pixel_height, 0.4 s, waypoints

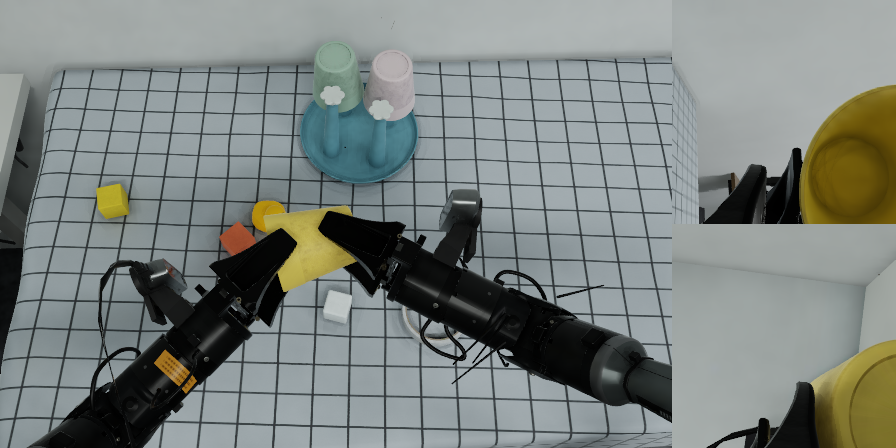R -1 573 246, -88 -6 47, 0 99 13, 61. L -51 577 224, 69 -11 71, 0 -99 -15, 99. Camera 845, 0 91 41, 100 0 0

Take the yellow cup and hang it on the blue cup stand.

R336224270505505494495 L248268249508487527501
